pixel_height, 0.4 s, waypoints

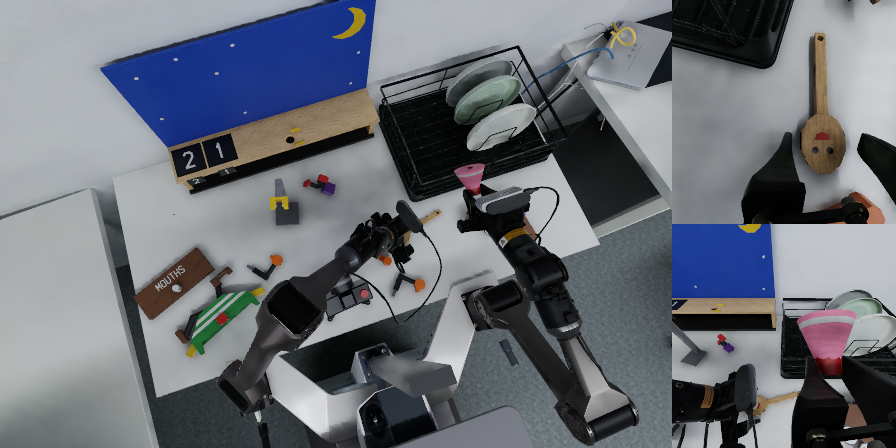R 284 812 301, -28 47 84, 95 -2 32, 28. L 160 1056 271, 41 87 27, 54 0 -84, 72. Camera 1080, 0 96 28, 100 0 0

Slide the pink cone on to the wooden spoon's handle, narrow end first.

R475193268500500500472 L400236019500500500501
